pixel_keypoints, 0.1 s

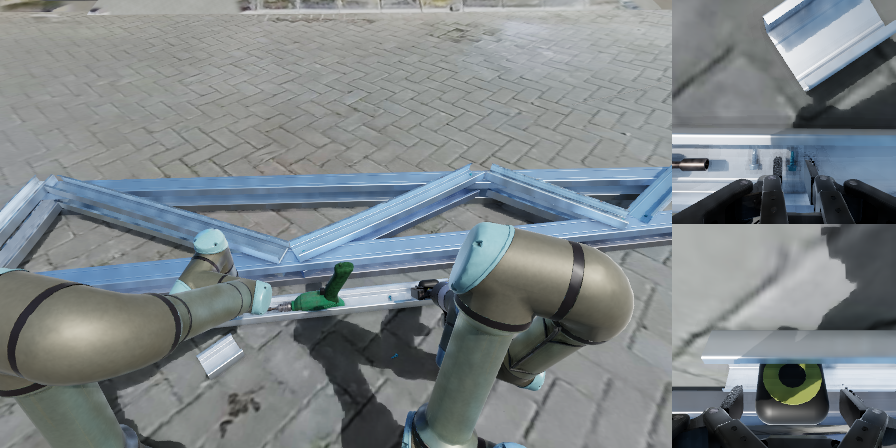R 294 198 1107, -7 1 100, -99 8 -7, 87. L -305 261 1085, 1 71 71, -99 9 -8, 23. Camera 985, -1 -71 -71

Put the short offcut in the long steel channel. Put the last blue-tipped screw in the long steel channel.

R607608449610601452578599458 L395583476390624469408626466
